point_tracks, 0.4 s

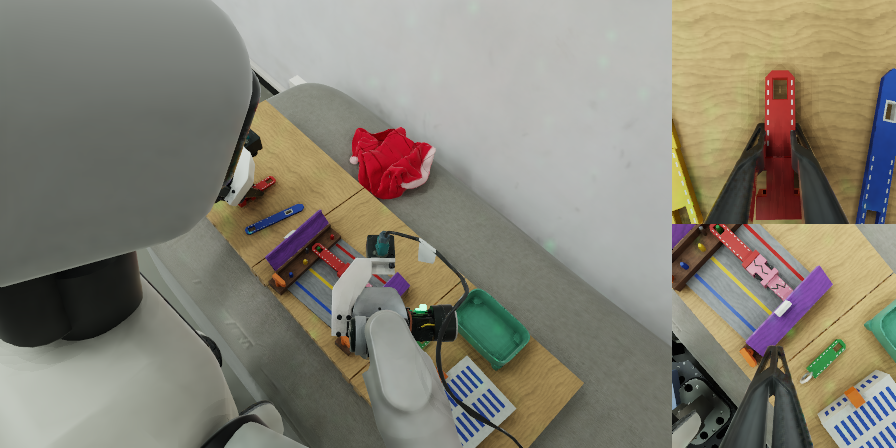R 50 104 635, 0 -3 100, 100 1 0, 0. L -143 -65 876, 46 8 89, 67 62 -40, 17. Camera 755, 0 -55 -84
0: (383.0, 326.4, 0.515)
1: (366.8, 304.0, 0.635)
2: (382.2, 304.2, 0.635)
10: (210.1, 176.4, 0.769)
11: (262.3, 193.9, 0.868)
12: (249.8, 181.7, 0.883)

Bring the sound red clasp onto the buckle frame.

0: (382.8, 326.2, 0.515)
1: (366.6, 304.0, 0.635)
2: (382.0, 304.2, 0.635)
10: (208.6, 160.4, 0.711)
11: (264.2, 182.8, 0.808)
12: (258.4, 174.8, 0.817)
